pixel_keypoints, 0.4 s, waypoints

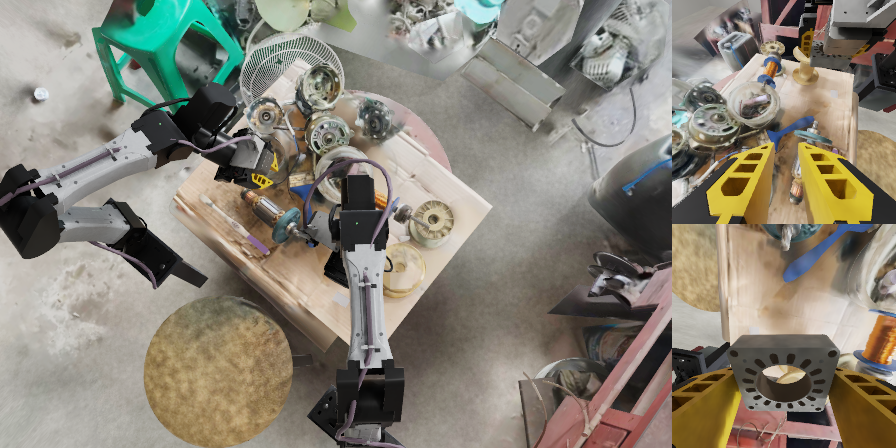R 32 59 1177, -4 21 98, 47 -86 21, 73. L -127 -95 1184, 76 39 52, -33 92 -21, 22. Camera 1304, 0 -21 -98

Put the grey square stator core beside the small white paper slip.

R481561526475593528490559519 L380383500430439501437413500
